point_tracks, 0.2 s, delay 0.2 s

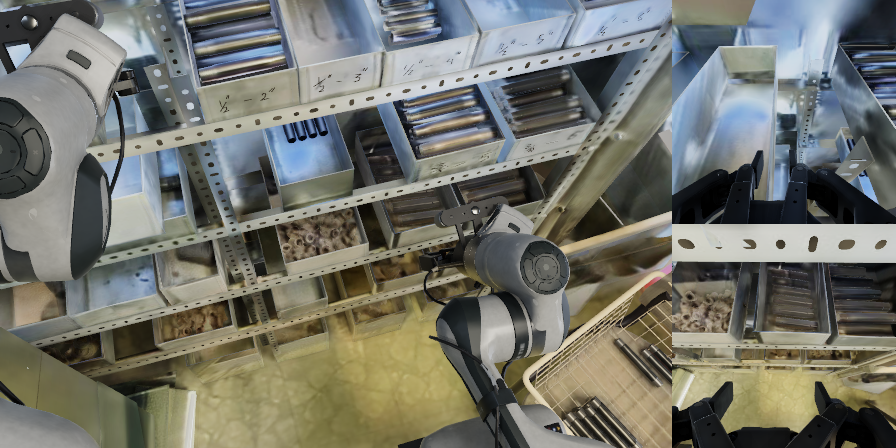R 220 53 1072, -16 -2 99, 96 -24 15, 89. L -314 -180 706, -22 -37 90, 96 -23 14, 32. Camera 1182, 0 -48 -88
0: (474.2, 256.0, 0.954)
1: (422.8, 258.3, 1.064)
2: (475.0, 244.3, 1.080)
10: (69.7, 98.6, 0.597)
11: (111.1, 79.1, 0.709)
12: (69.3, 86.9, 0.702)

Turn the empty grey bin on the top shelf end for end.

10: (71.2, 106.4, 0.602)
11: (99.3, 88.5, 0.711)
12: (83.2, 91.7, 0.709)
